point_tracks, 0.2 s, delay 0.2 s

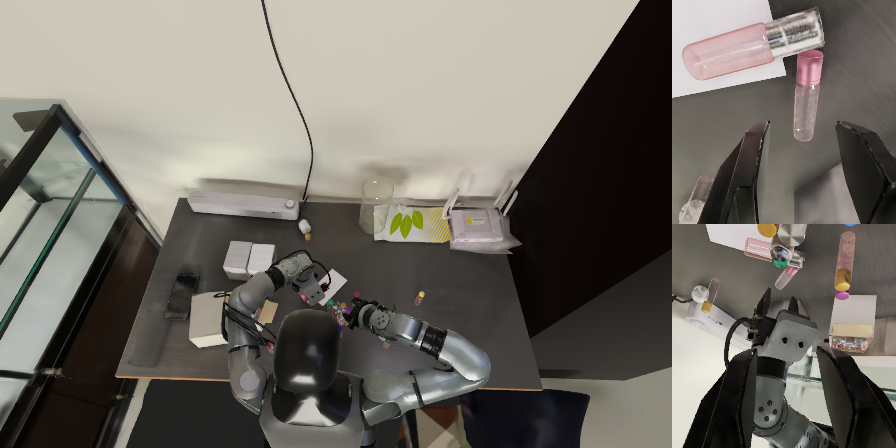R 32 223 940, -49 -2 87, -54 79 -29, 31. L -105 196 1119, -7 49 87, -82 47 -33, 37. Camera 1103, 1 -56 -83
0: (374.6, 319.5, 0.835)
1: (353.2, 299.8, 0.947)
2: (342.9, 316.5, 0.932)
10: (302.0, 272.1, 1.015)
11: (294.8, 290.9, 1.110)
12: (310.2, 281.3, 1.129)

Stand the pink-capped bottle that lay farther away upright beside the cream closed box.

0: (374.6, 319.5, 0.835)
1: (353.2, 299.8, 0.947)
2: (342.9, 316.6, 0.932)
10: (301.8, 271.8, 1.016)
11: (293.8, 290.4, 1.111)
12: (309.5, 280.8, 1.131)
